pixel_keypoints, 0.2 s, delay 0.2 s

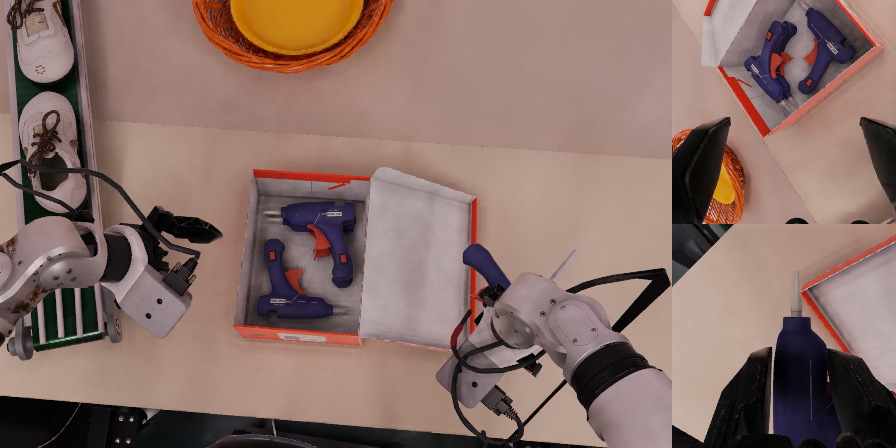R 180 131 845, 3 31 95, -73 -65 23, 30. L -153 38 809, 57 6 82, -60 71 36, 72. Camera 1002, 0 -32 -95

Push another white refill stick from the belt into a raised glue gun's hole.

R701677534675721531664700523 L237583526308599520329569548
